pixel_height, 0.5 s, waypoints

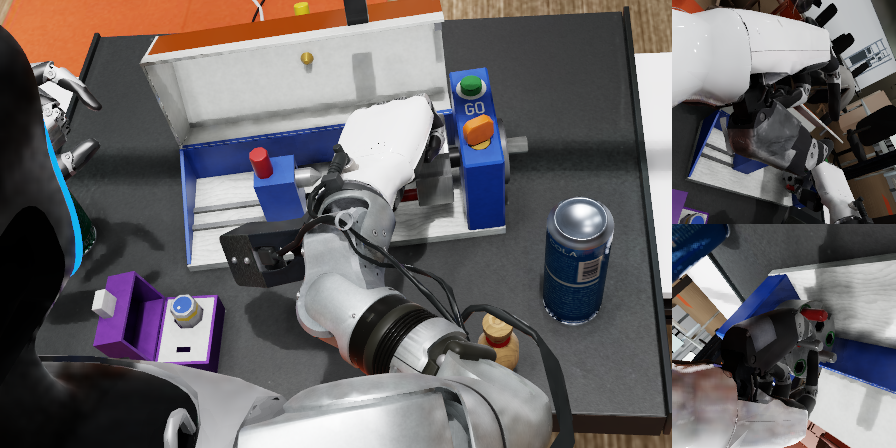R -47 671 532, 24 89 39, -3 -40 92, 10, tips 10 91 180, 0 117 179, -11 83 117, -28 85 117, -46 87 119. L -267 484 454, 100 8 -3, -6 41 -91, 23, tips 6 -83 183, -4 -124 180, -16 -83 118, -33 -83 117, -51 -87 118. Camera 740, -13 81 57, 99 16 0

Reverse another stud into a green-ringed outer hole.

R352175077504498505490t500500500m500500500 L094125256500500500507t500500500i500500500r500500500
